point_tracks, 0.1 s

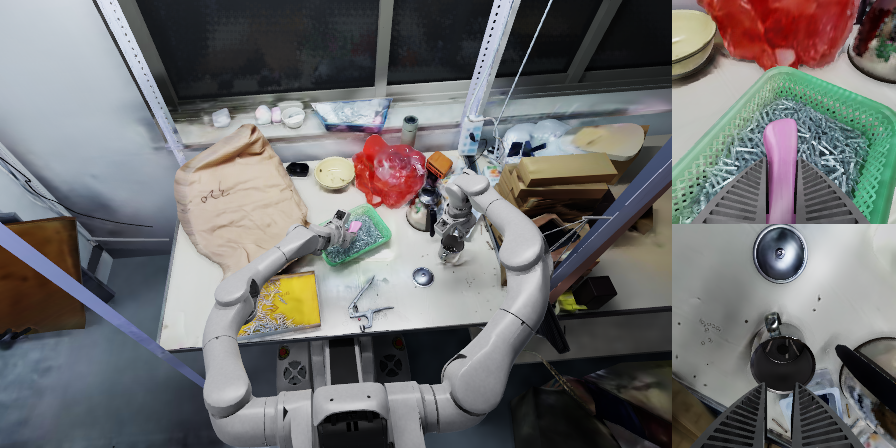R 424 37 1446, 21 42 88, -64 -63 45, 25. L 54 32 1569, 34 -4 94, 87 40 -30, 27. Camera 1378, -3 -56 -83
0: (458.4, 220.0, 1.340)
1: (461.7, 238.8, 1.436)
2: (451.8, 230.5, 1.456)
10: (339.7, 234.4, 1.456)
11: (355.6, 235.0, 1.562)
12: (344.9, 230.0, 1.576)

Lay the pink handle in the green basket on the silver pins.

0: (458.4, 220.0, 1.340)
1: (461.6, 238.7, 1.436)
2: (451.9, 230.6, 1.456)
10: (339.7, 235.7, 1.461)
11: (352.5, 234.9, 1.570)
12: (347.9, 232.7, 1.576)
